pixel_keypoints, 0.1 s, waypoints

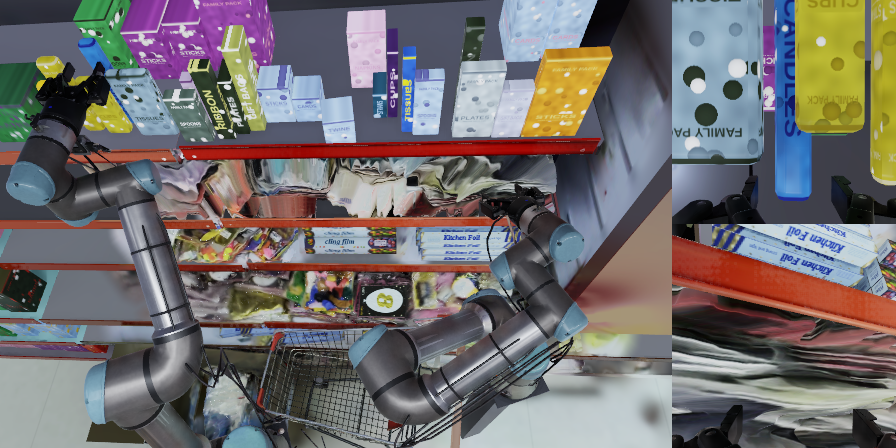R 434 -85 1320, -18 -42 89, -96 29 -6, 88. L -530 -330 1049, 7 -87 49, -99 -1 12, 64. Camera 1556, -10 -50 -86

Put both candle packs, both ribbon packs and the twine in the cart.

L236316514236255514275253513
